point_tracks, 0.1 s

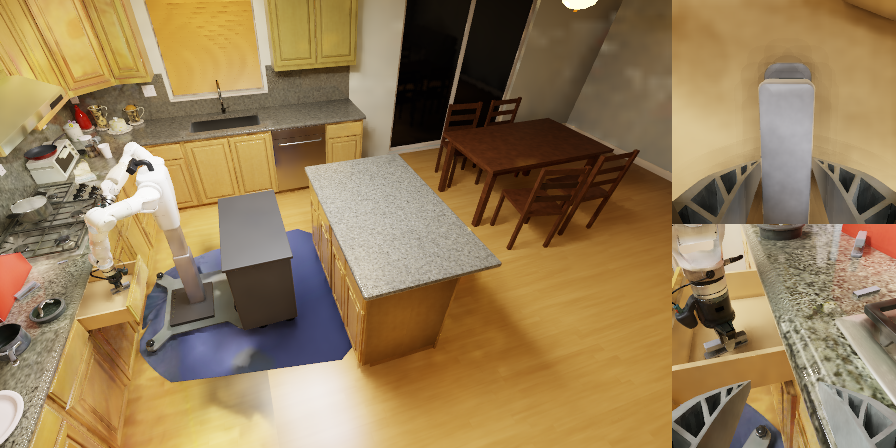R -1509 32 2134, 4 94 -34, -100 3 -3, 47. L -1349 406 2071, 0 77 64, 61 50 -61, 32. Camera 1444, 0 -77 -64
0: (106.3, 211.8, 2.175)
1: (107.9, 228.8, 2.135)
2: (97.2, 229.1, 2.133)
10: (112.8, 276.0, 1.994)
11: (121.9, 291.3, 2.055)
12: (120.1, 286.2, 2.086)

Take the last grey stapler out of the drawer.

0: (106.4, 211.8, 2.175)
1: (108.1, 228.8, 2.135)
2: (97.2, 229.1, 2.133)
10: (112.6, 275.8, 1.995)
11: (121.2, 289.7, 2.065)
12: (120.5, 287.7, 2.077)
